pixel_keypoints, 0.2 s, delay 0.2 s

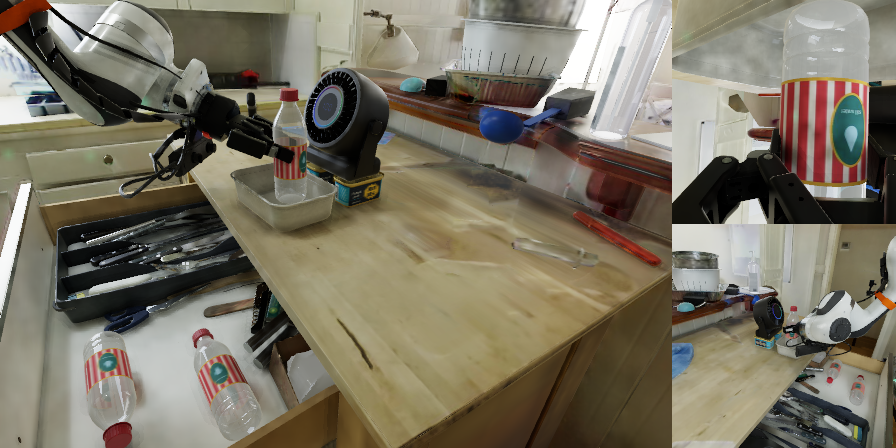R -77 -128 666, 91 41 11, 10 -46 88, 58. Camera 312, 4 -88 -47

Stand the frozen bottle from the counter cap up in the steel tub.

R394359510454408537459398485
